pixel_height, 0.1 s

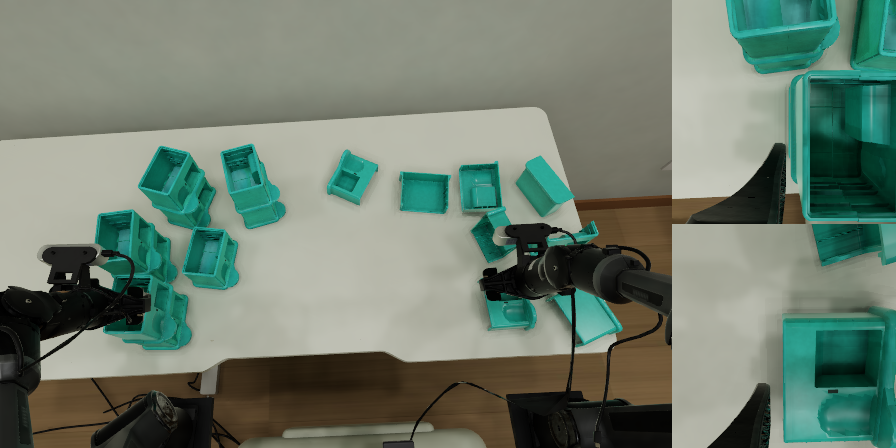R 303 765 209, -1 99 14, 100 0 8, 98. L -383 658 159, 0 94 33, 100 -1 1, 87. Camera 852, -4 91 40, 100 4 0

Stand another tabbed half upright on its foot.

R507285049503501501501 L117301194500500500501
